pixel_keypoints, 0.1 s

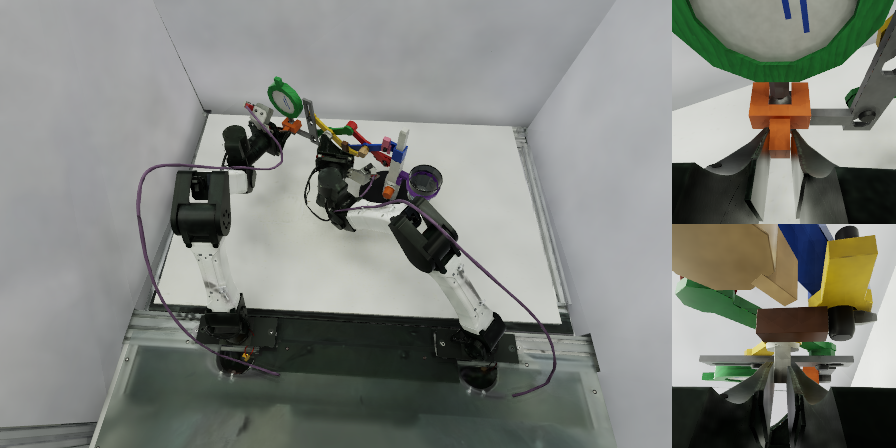R -27 -232 967, 16 -90 41, -2 41 91, 12. L -154 -275 1024, 56 -71 43, 83 45 -33, 16. Camera 930, 0 -47 -88

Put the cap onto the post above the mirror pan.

R484429502491372508491378497 L420402496449367498444363493
